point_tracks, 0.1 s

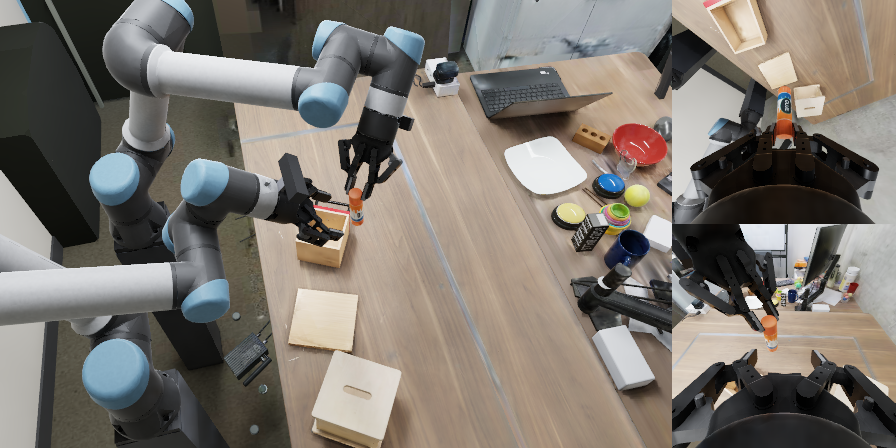R -7 -15 1057, 75 19 64, 26 80 -54, 85. L 45 -71 1069, -28 91 30, 88 37 -29, 25. Camera 1220, 0 -58 -82
0: (282.9, 203.2, 0.980)
1: (325.9, 195.6, 1.085)
2: (339.6, 238.0, 1.028)
10: (377.1, 129.7, 1.033)
11: (369.0, 192.2, 1.062)
12: (348.7, 184.2, 1.076)

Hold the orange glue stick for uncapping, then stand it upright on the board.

0: (279.8, 202.1, 0.988)
1: (323.5, 190.9, 1.090)
2: (340.2, 231.4, 1.032)
10: (380.8, 133.0, 1.031)
11: (365.0, 193.8, 1.054)
12: (355.7, 190.2, 1.059)
